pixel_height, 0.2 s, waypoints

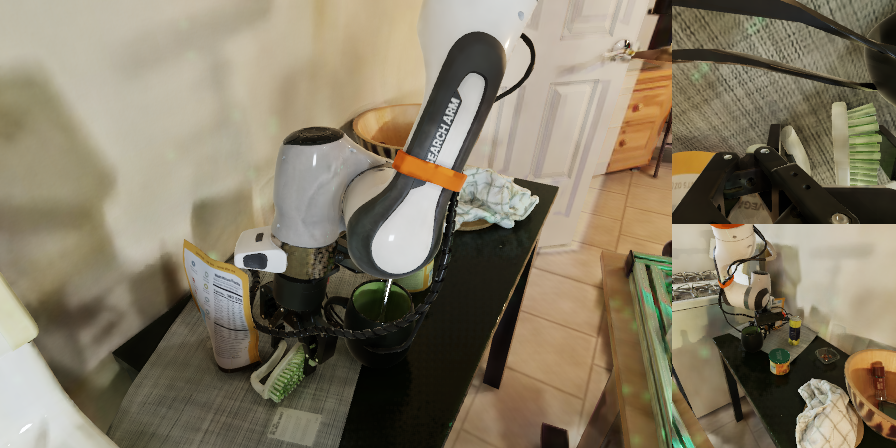R -90 525 443, -16 98 -9, 72 5 -69, 69. Camera 540, -3 55 84, 100 5 0

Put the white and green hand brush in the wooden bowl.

R295356017500500500460
